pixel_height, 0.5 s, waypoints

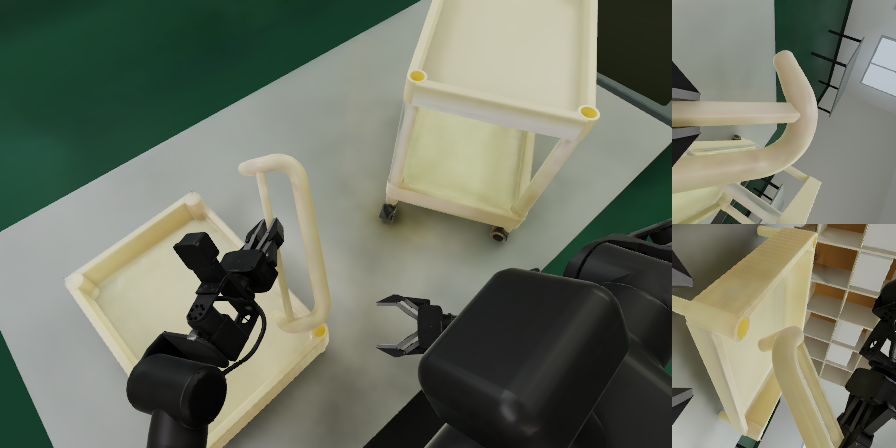R 85 831 258, -98 17 7, 2 -33 95, 74. L -117 663 379, 28 22 94, 88 -44 -16, 19. Camera 980, 0 86 51, 100 0 0

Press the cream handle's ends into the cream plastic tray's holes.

R380326148499500500501 L266249312478535500481
